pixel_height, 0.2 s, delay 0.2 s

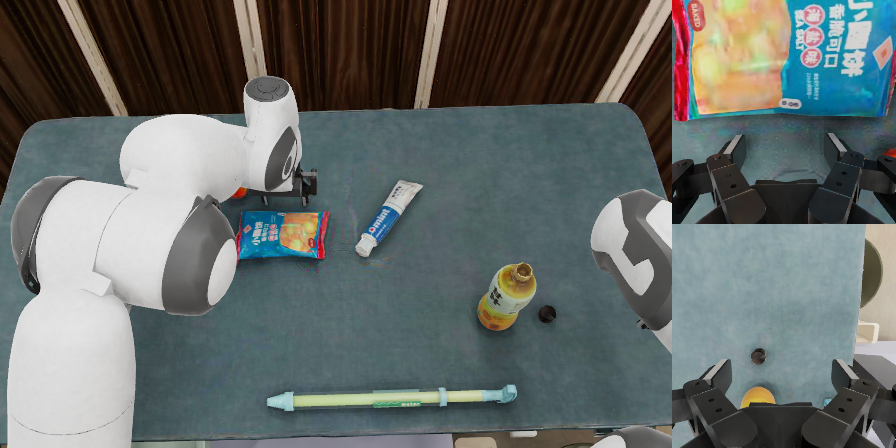R 447 839 344, 0 100 0, 3 0 -100, 85. L -117 1029 639, 0 100 -1, -100 0 3, 68. Camera 1052, -1 87 49, 100 1 0

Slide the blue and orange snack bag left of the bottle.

R636296211500500500499 L286199023
